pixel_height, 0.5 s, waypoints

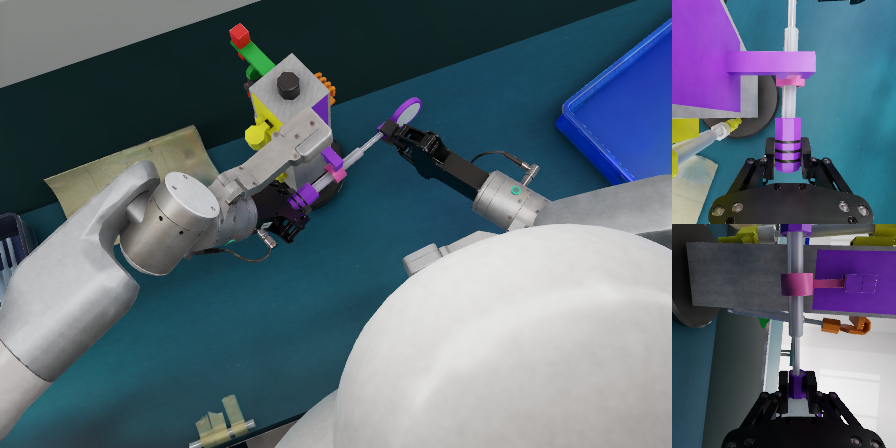R 71 891 363, -80 13 59, -12 -99 6, 15. L -52 894 272, 40 85 34, 67 -2 -75, 22. Camera 1034, 0 96 27, 100 0 0

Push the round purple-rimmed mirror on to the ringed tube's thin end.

R391140139505500504485 L293205140500500500478
